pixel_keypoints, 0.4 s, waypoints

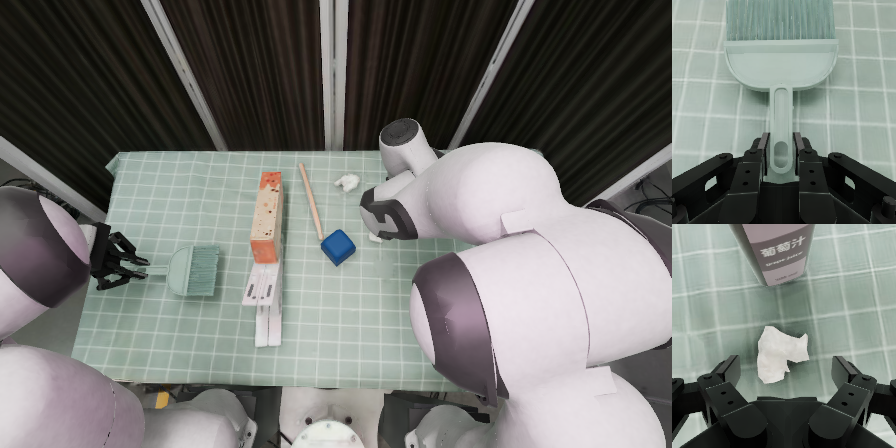R 211 -26 942, 30 41 86, -18 91 -38, 81. L -456 104 871, 46 34 82, 0 92 -38, 20. Camera 915, 1 -38 -93

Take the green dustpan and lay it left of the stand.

R578448502586459501583509504 L263553548311578547313565538
